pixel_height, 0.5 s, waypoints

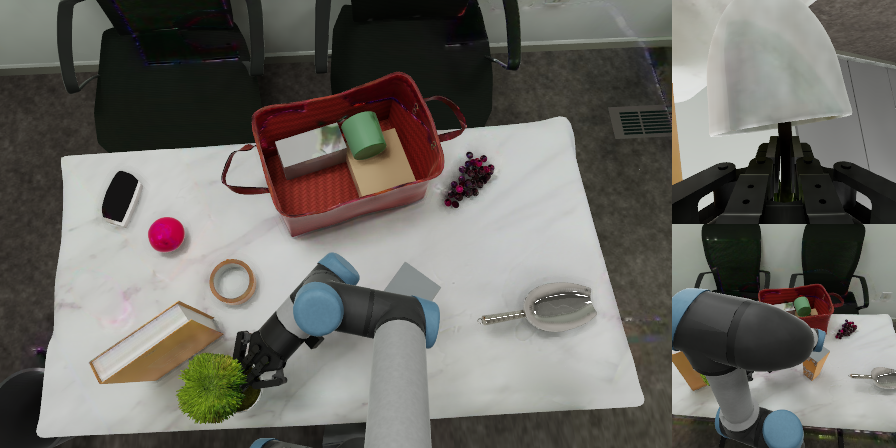R -174 969 -20, -66 35 -67, 67 -15 -73, 7. Camera 1104, 1 96 28, 100 -1 0

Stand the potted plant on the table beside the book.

R238385107498500501493
